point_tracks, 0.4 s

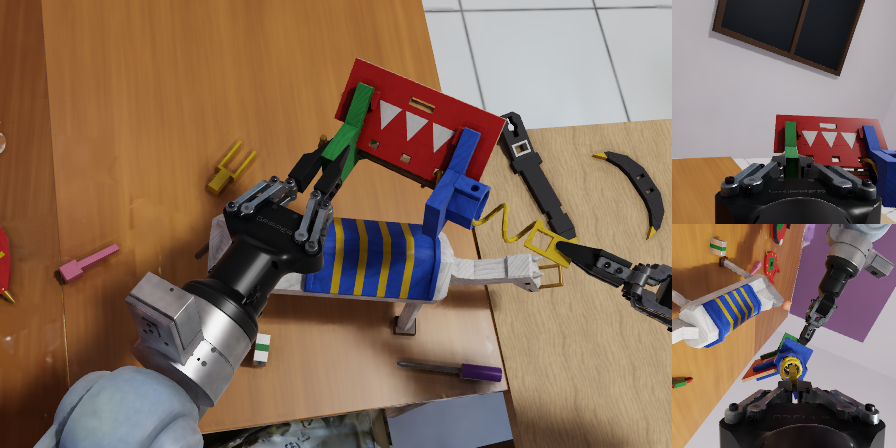R 193 22 644, -86 -42 29, -24 -15 -96, 7. L 0 -65 681, 50 -73 45, 86 41 -30, 14. Camera 872, 14 -34 -93
0: (710.6, 316.2, 0.610)
1: (566.6, 252.3, 0.657)
2: (568.0, 248.5, 0.631)
10: (262.2, 252.6, 0.627)
11: (353.1, 157.8, 0.676)
12: (320.0, 143.4, 0.686)

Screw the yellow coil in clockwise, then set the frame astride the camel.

0: (706.0, 313.6, 0.611)
1: (559.5, 255.8, 0.652)
2: (566.8, 240.3, 0.638)
10: (262.0, 252.6, 0.627)
11: (346.1, 154.8, 0.678)
12: (326.6, 146.3, 0.684)
